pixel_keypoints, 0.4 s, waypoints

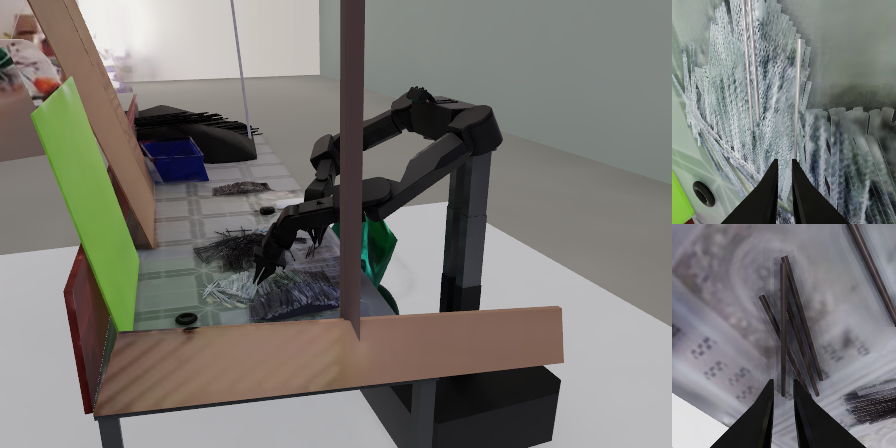R -65 61 2058, 0 94 34, -91 -14 38, 15. L -237 170 1774, -48 85 24, 87 41 27, 10. Camera 795, 0 -94 -34

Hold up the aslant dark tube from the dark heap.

R481479501485528502478527500 L440537501427589502418584502
